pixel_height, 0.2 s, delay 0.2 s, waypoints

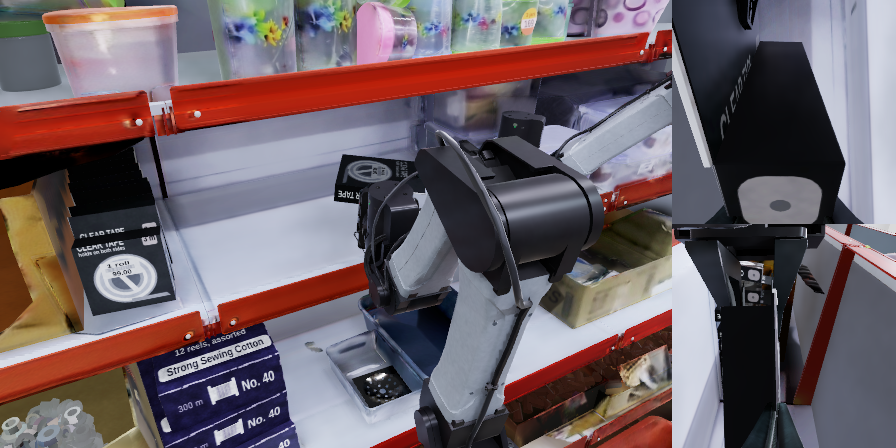R 141 303 758, -95 -4 -30, 8 -99 -10, 2. L 55 316 726, -1 -10 99, -8 99 10, 27. Camera 758, -2 45 89, 100 4 0

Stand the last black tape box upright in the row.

R429176456500500500541 L375193444501498501494
